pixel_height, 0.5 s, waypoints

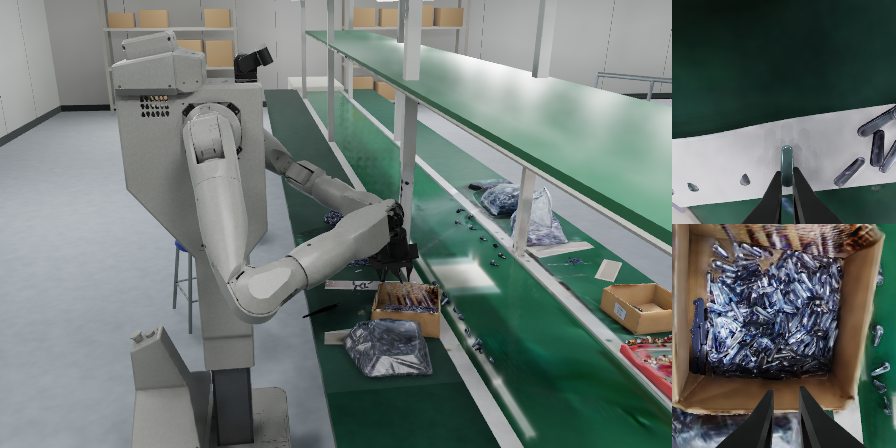R 193 723 1534, 23 95 20, 97 -22 -7, 16. L 155 850 1801, 1 100 1, -98 1 19, 7. Camera 875, 0 34 94, 100 0 0

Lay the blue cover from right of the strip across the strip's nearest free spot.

R405279151500500500499 L387280019499482500495
